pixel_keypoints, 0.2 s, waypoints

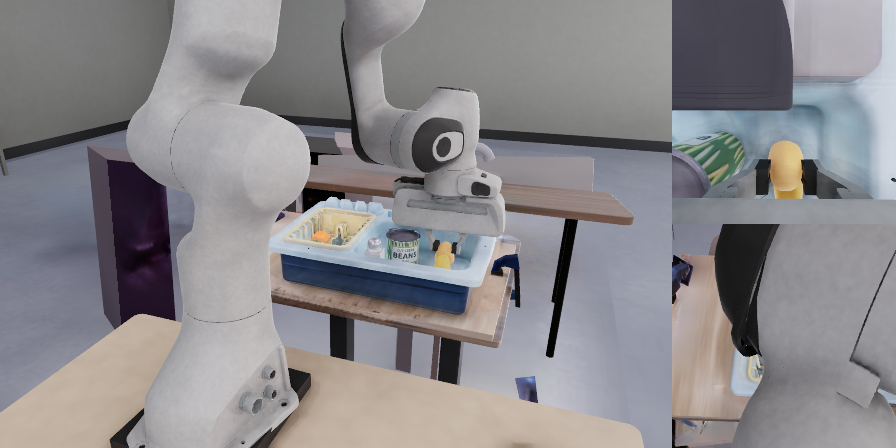R 204 41 954, 2 93 35, 92 12 -37, 25. Camera 467, -1 -93 -37

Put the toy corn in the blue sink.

R616450509601538509622543511
